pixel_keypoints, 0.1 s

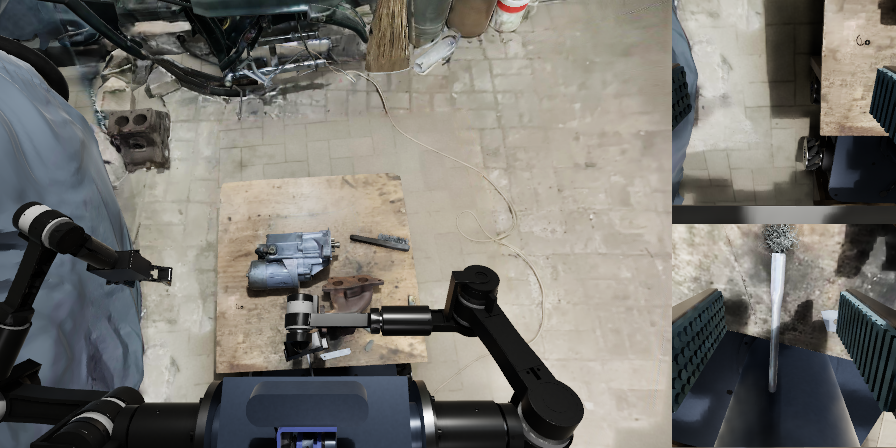R -85 378 1224, -1 37 93, 96 -27 12, 57. L -471 151 1052, 2 36 93, 100 -5 0, 84. Camera 1346, -2 -37 -93

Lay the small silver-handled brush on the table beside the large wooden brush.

R468684505460695505482685504 L295570500
